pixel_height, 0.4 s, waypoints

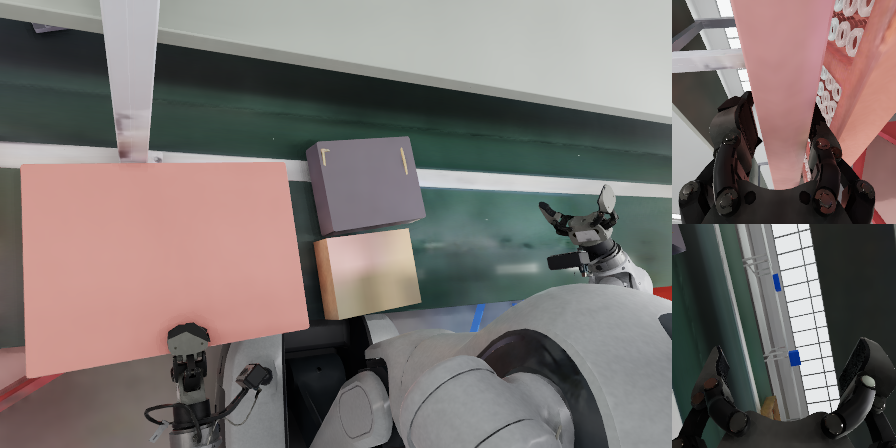R 786 602 218, -66 -9 75, 19 -98 6, 120. L 78 796 -45, -13 11 98, 2 99 -11, 48. Camera 873, 40 90 18, 91 -41 0

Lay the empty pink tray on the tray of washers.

R569194270500500500501 L186335083472500497536
